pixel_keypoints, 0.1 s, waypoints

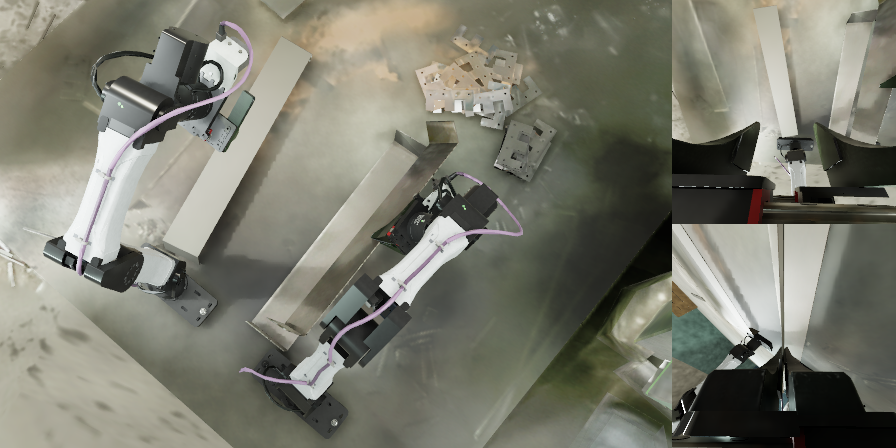R 84 20 1242, -52 -14 84, 60 64 48, 2. L -203 -179 1069, 30 -22 93, 79 61 -11, 87. Camera 1333, 0 -21 -98

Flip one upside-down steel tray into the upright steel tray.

R573539483526503473531510473 L340347500
